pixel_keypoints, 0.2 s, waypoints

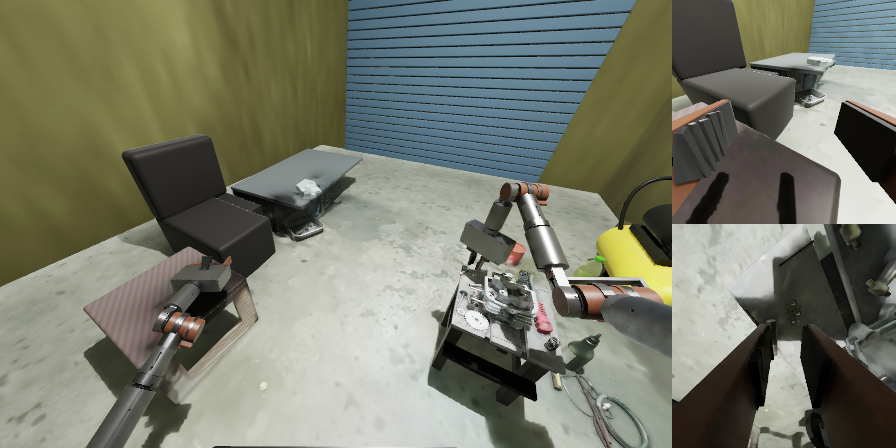R 499 143 819, 0 83 56, 45 50 -74, 20. L -430 134 831, -1 -38 93, 100 1 1, 72. Base. Camera 638, 0 -82 -57

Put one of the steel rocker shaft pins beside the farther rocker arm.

R643521509628556504635564514 L365585500 B500500502
